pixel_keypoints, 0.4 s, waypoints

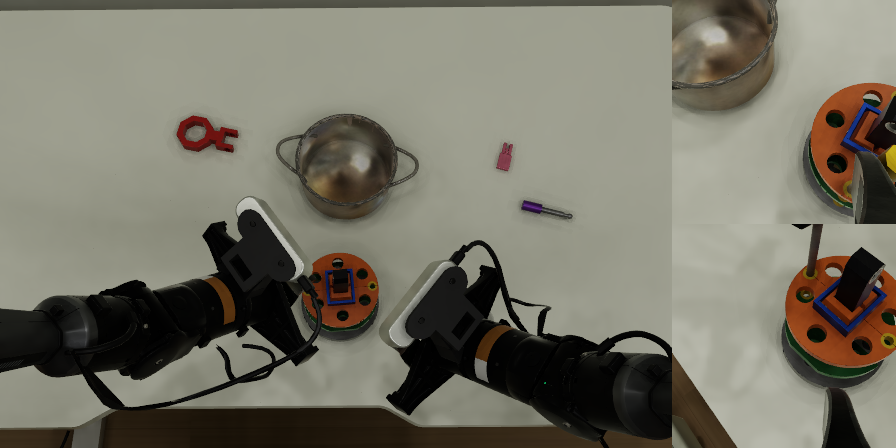R 71 100 762, -56 -13 82, 61 -74 30, 42. L -40 56 779, 57 -14 81, 59 75 -28, 11. Camera 885, 0 -37 -93

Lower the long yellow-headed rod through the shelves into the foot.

R654693500552677501585612499 L385626515469600514456572512
